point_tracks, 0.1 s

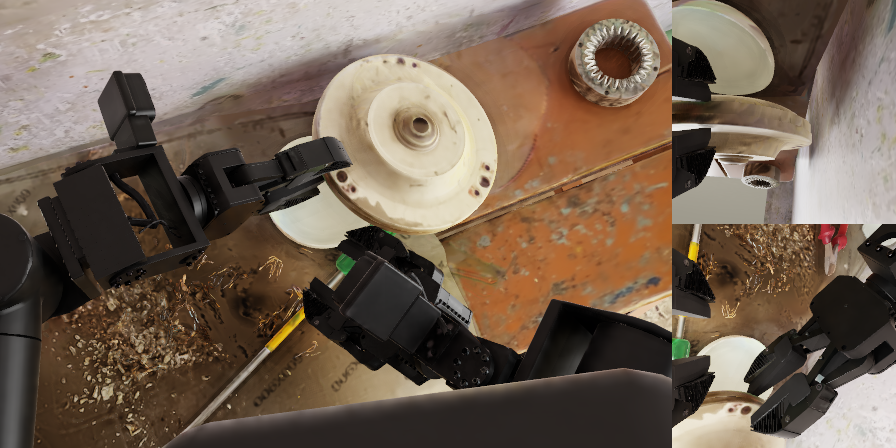R -2 43 816, -52 -33 79, 59 -80 6, 35. L -11 -54 837, 72 -22 66, 53 -44 -73, 24. Camera 891, 0 -21 -98
0: (406.1, 319.4, 0.721)
1: (317.1, 290.7, 0.814)
2: (350.3, 245.5, 0.817)
10: (229.4, 193.8, 0.757)
11: (337.3, 159.4, 0.821)
12: (314.2, 180.6, 0.853)

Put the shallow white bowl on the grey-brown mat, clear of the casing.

0: (406.0, 319.4, 0.721)
1: (317.3, 290.3, 0.814)
2: (350.0, 245.7, 0.817)
10: (250.7, 171.0, 0.724)
11: (353.0, 144.3, 0.799)
12: (335.2, 159.6, 0.819)
